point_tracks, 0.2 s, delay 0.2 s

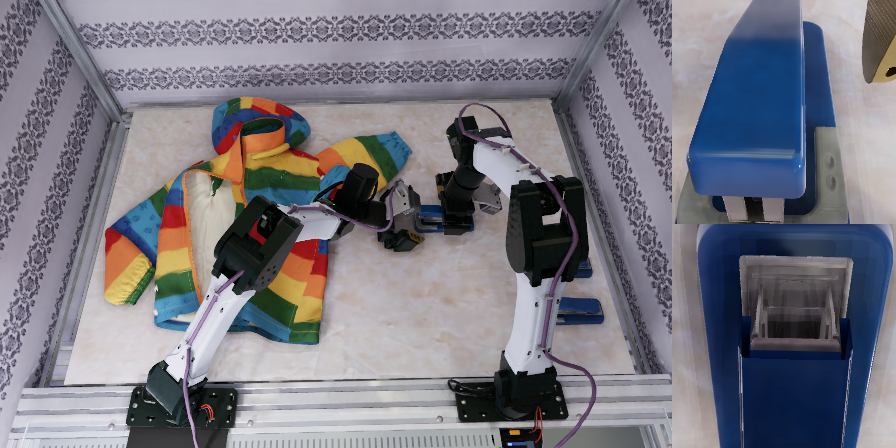R 244 -25 1068, -12 49 86, 3 87 -49, 79. L 184 -4 1083, 93 17 33, 2 87 -50, 84. Camera 953, -1 -49 -87
0: (464.6, 182.3, 0.964)
1: (442.5, 194.1, 1.092)
2: (448.7, 232.3, 1.043)
10: (369.4, 212.8, 1.043)
11: (420.0, 242.6, 1.057)
12: (415.0, 202.6, 1.109)

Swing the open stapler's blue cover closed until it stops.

0: (459.7, 188.1, 0.982)
1: (445.5, 199.6, 1.111)
2: (451.9, 237.5, 1.061)
10: (344.4, 198.1, 1.007)
11: (396.9, 229.6, 1.020)
12: (393.4, 189.1, 1.073)
